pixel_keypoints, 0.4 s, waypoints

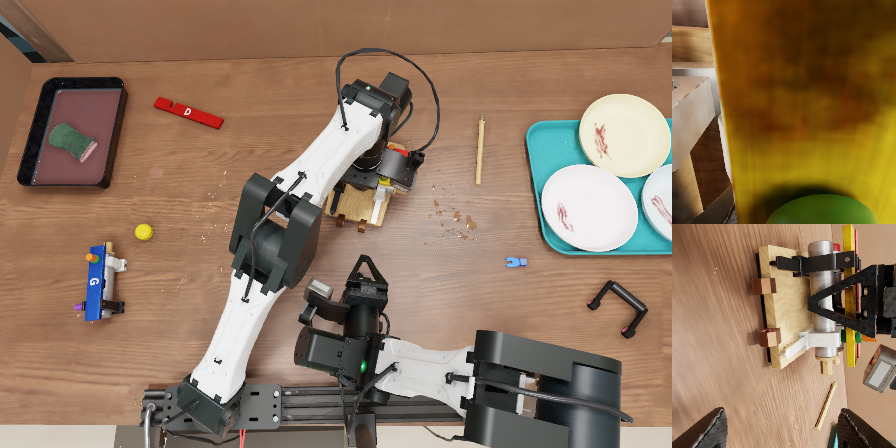R 46 81 737, 6 -75 66, 17 -64 -75, 52. L 53 -90 825, 0 32 95, -26 91 -31, 35. Camera 795, -3 -32 -95

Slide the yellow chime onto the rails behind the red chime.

R525660499522583497530552503 L530385493524445497529413493
